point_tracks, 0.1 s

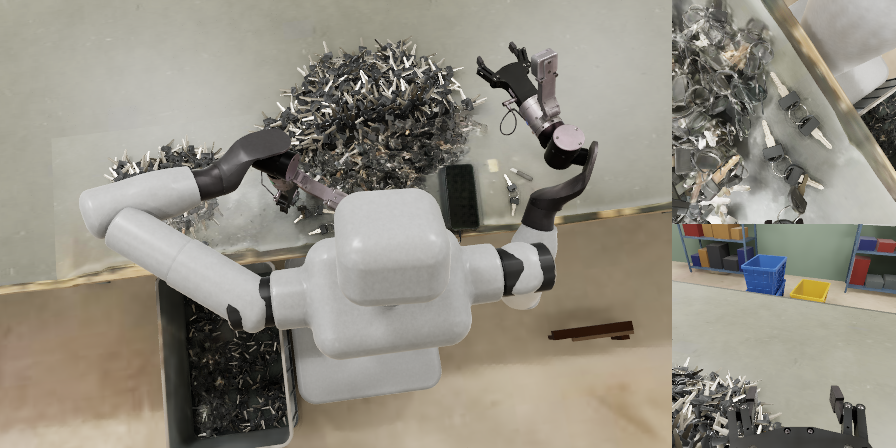R 346 -360 1186, -39 -83 39, 91 -40 5, 71. L -104 -65 1335, 7 25 96, -42 88 -20, 22. Camera 1350, 0 -18 -98
0: (527.1, 97.7, 1.138)
1: (478.5, 64.4, 1.183)
2: (516.5, 48.0, 1.188)
10: (285.0, 180.8, 1.220)
11: (289.1, 204.8, 1.331)
12: (296.8, 189.6, 1.340)

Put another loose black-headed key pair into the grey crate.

10: (268.4, 179.1, 1.181)
11: (280.2, 203.2, 1.292)
12: (284.9, 191.2, 1.298)
